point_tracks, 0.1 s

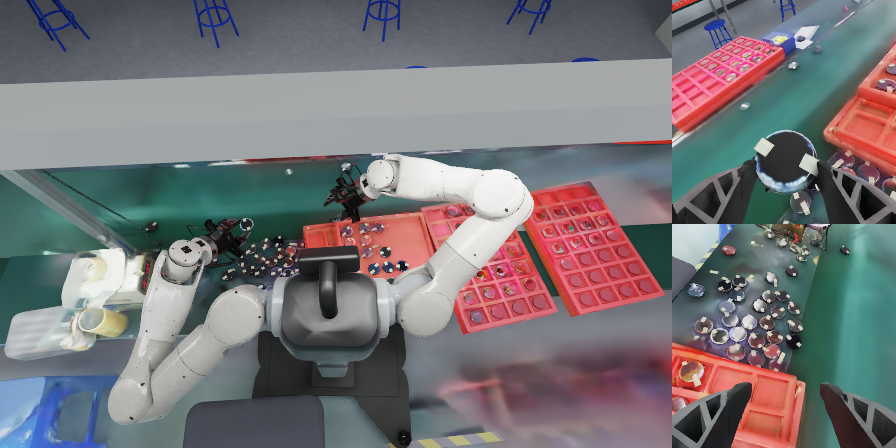R -17 -38 1106, -66 40 64, -34 -91 22, 51. L -296 12 1098, 44 -34 83, 73 67 -11, 38. Camera 1253, 0 -46 -89
0: (356.8, 195.4, 1.029)
1: (334.5, 222.4, 1.098)
2: (327.0, 202.3, 1.114)
10: (215.8, 242.3, 0.998)
11: (249.7, 234.0, 1.095)
12: (236.9, 221.7, 1.101)

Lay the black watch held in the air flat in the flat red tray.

0: (341.1, 188.1, 1.006)
1: (319.5, 215.2, 1.079)
2: (311.9, 194.5, 1.091)
10: (224.5, 229.6, 0.980)
11: (256.6, 220.3, 1.074)
12: (252.9, 215.3, 1.076)
